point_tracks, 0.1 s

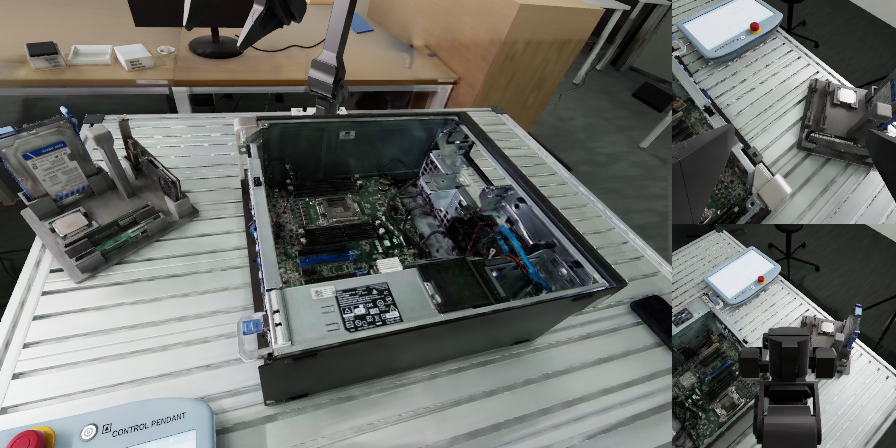R -160 -258 437, -44 90 3, -87 -44 24, 86. Camera 483, 13 -66 -74
0: (255.5, -50.6, 0.434)
1: (248.3, 43.6, 0.424)
2: (186.4, 20.2, 0.449)

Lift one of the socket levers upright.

0: (258.5, -44.7, 0.433)
1: (255.5, 51.8, 0.428)
2: (191.7, 28.7, 0.450)
